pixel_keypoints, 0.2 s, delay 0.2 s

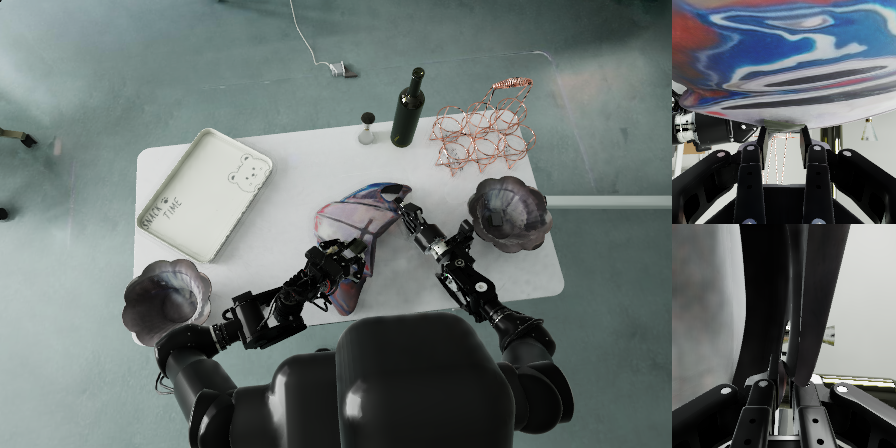R 177 -59 1175, -53 -72 45, -8 -48 -87, 10. L 57 59 1087, 60 -46 65, -74 -63 24, 33. Camera 1166, -1 -31 -95

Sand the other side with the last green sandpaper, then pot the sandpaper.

R589518504562475502563469510 L484562509509523506515529512
